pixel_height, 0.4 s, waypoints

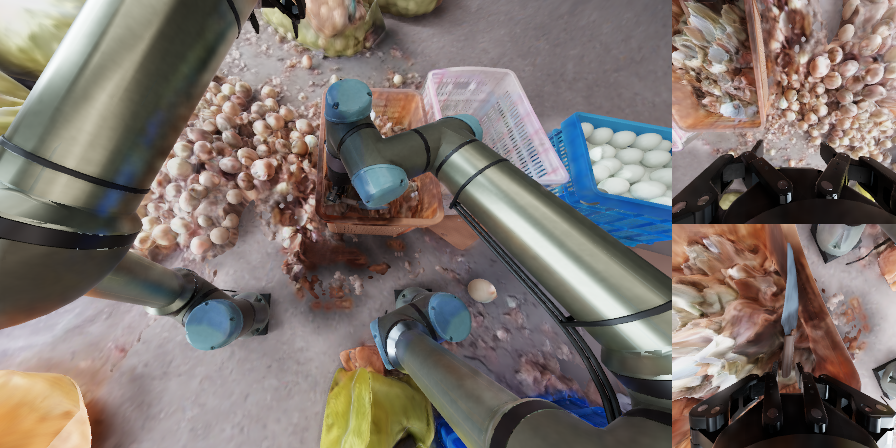R 25 522 278, 0 100 0, -44 0 -90, 30. L -133 273 579, 2 92 40, -100 0 5, 87. Camera 768, 2 94 33, 100 -2 0

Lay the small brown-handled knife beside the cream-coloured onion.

R340198232500500500499 L277031496500500500501
